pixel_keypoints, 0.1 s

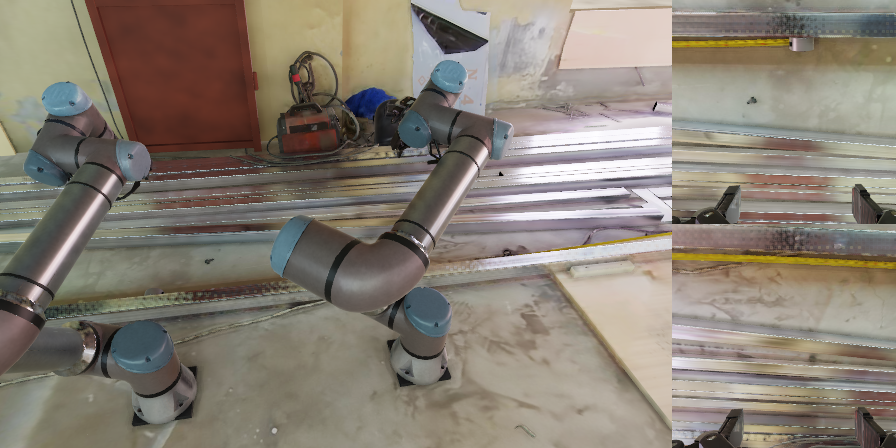R 218 -200 1171, -8 37 93, -98 12 -13, 88. L -540 -120 1089, -5 39 92, -99 10 -10, 88. Camera 1003, 0 -78 -62

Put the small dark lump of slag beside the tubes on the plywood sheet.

R587354507592389507557395505
